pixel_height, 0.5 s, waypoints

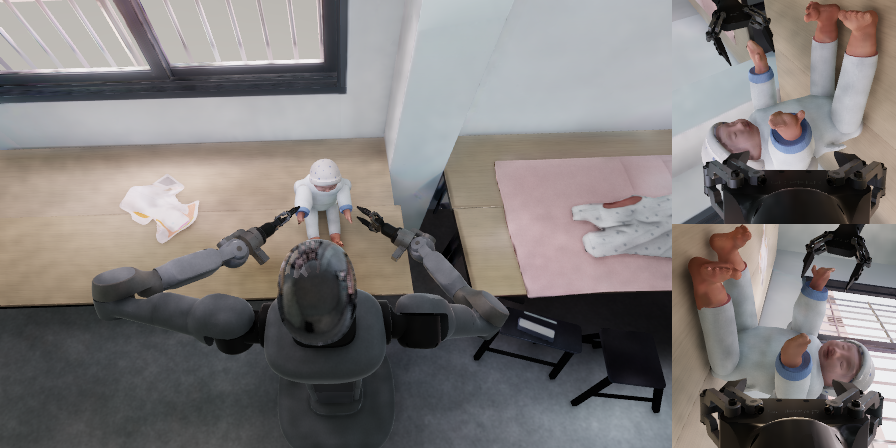R 59 1268 699, -84 -3 55, -3 -99 -11, 101. L -181 1206 669, 61 35 71, -54 84 4, 101. Camera 1406, -2 89 45, 100 2 0

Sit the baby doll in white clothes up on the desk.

R361215136499500500501 L291215206499500500501
